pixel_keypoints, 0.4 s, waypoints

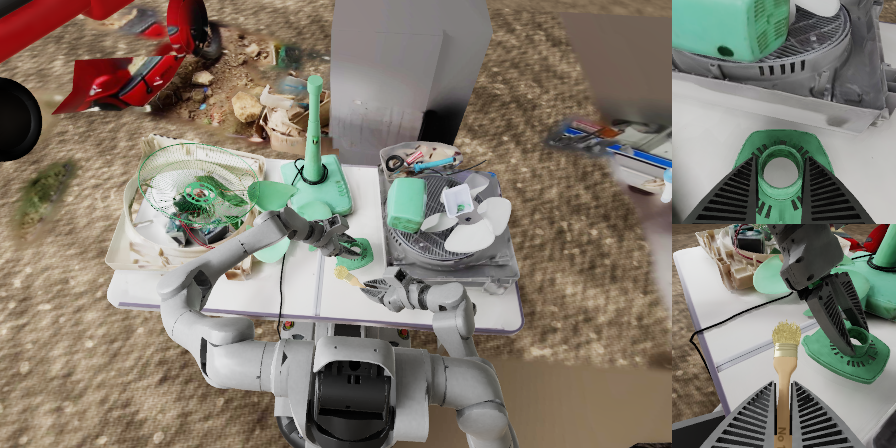R 93 197 1282, -61 2 79, 57 -68 46, 15. L 64 84 1405, 63 26 73, 27 81 -52, 48. Camera 1293, 2 -54 -84

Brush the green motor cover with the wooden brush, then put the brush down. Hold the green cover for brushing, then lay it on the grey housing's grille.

R575583481544589483547581478 L493524486518540494516531478
